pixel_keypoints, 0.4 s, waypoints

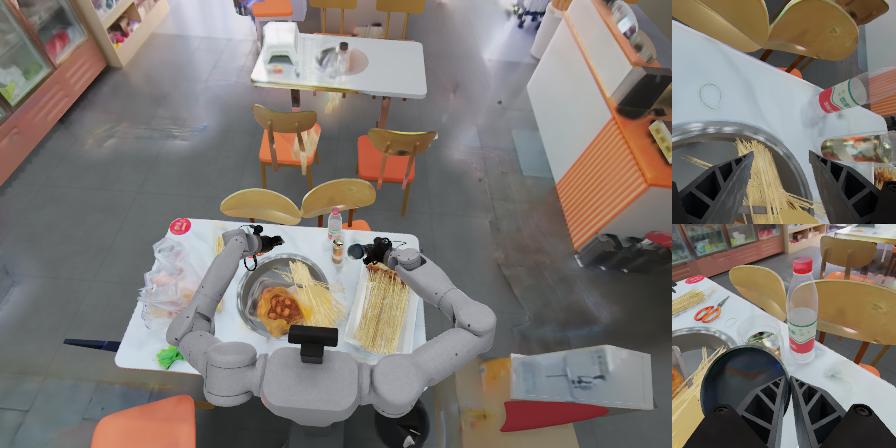R 109 91 1392, -59 -21 78, 76 -48 44, 3. L -231 86 1422, 43 5 90, 86 -32 -40, 44. Camera 1407, 3 -57 -82

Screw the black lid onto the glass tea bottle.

R547551489521535474523533470 L424528471454523458442537468
